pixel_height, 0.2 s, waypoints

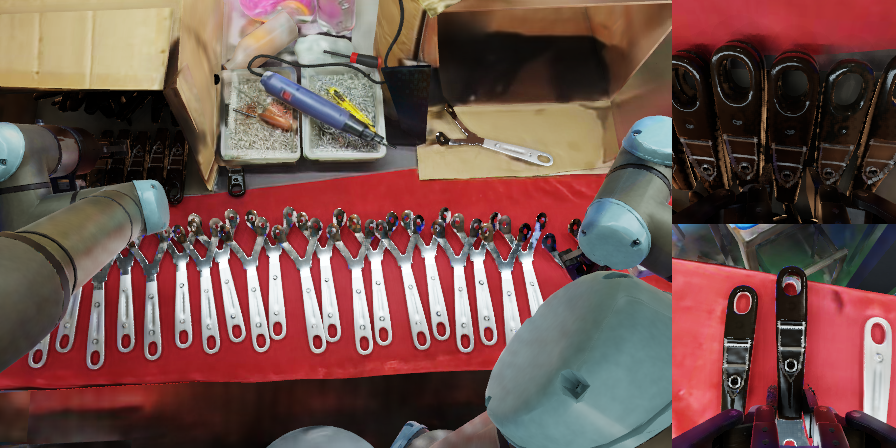R 417 859 235, 7 95 -30, -97 0 -23, 24. L -405 856 479, 10 86 50, -99 12 0, 30. Camera 892, 0 93 36, 100 0 0

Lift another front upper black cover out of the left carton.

R586280030500500500476 L114149035500500500501
